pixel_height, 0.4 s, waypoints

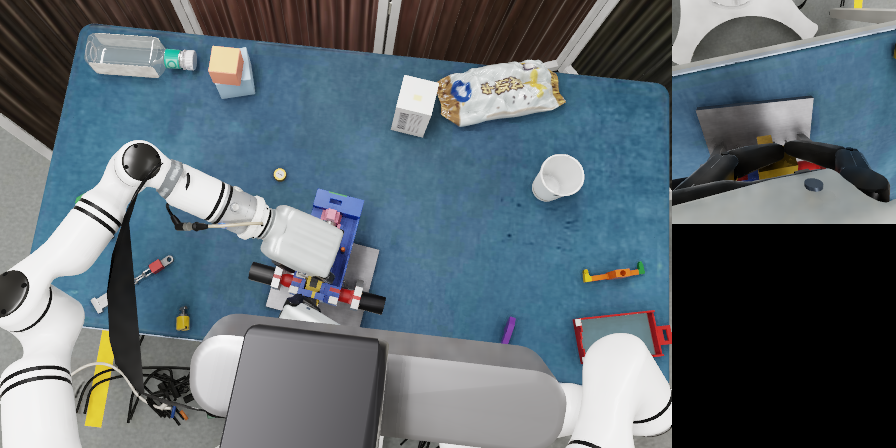R -61 975 48, -15 96 24, -94 -21 26, 0, tips -10 87 124, -7 113 129, -15 88 81, -33 87 76, -52 92 73. L -51 963 134, -6 97 -21, 96 0 -28, 26, tips -7 73 137, -6 123 144, 6 89 89, 23 90 84, 42 97 82. Camera 1105, 0 98 21, 100 0 0

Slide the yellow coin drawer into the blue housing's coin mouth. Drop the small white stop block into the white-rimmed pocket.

R297327130499500500500i500500500r500500500 L303271149499500500507t500500500i500500500
